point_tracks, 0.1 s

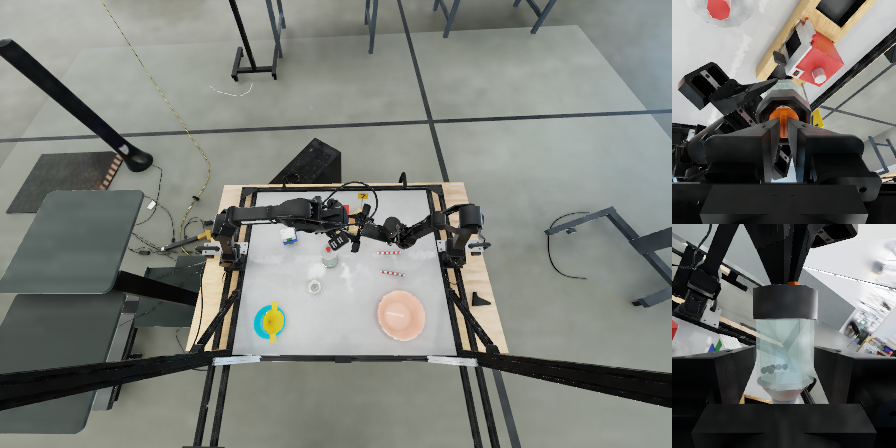R 22 -5 915, -96 -27 8, 26 -96 -14, 48. L -5 -3 859, 37 -1 93, -54 -82 21, 6. Camera 1026, -3 -42 -91
0: (372.4, 231.3, 0.906)
1: (339.5, 231.3, 0.920)
2: (344.1, 214.1, 0.911)
10: (319.9, 223.3, 0.747)
11: (332.6, 220.2, 0.861)
12: (336.6, 226.2, 0.856)

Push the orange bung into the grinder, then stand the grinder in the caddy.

0: (372.4, 231.3, 0.906)
1: (340.8, 226.0, 0.917)
2: (342.6, 219.4, 0.913)
10: (320.4, 223.7, 0.750)
11: (333.4, 221.0, 0.863)
12: (336.5, 225.5, 0.859)
